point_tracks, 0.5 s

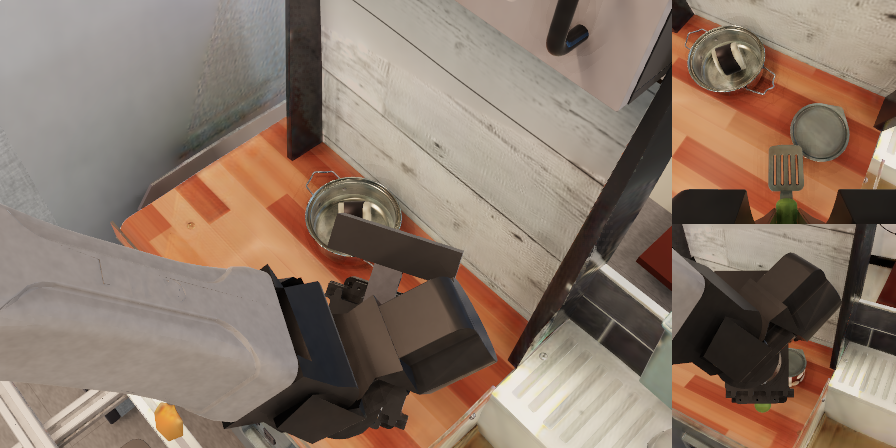R 27 137 650, 20 -3 98, 94 30 -18, 16. Camera 676, 0 -55 -83
0: (339.4, 425.1, 0.533)
1: (347.6, 376.8, 0.654)
2: (387.1, 391.0, 0.647)

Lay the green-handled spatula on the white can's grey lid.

0: (322.4, 326.1, 0.562)
1: (395.4, 324.9, 0.664)
2: (407.5, 343.6, 0.655)
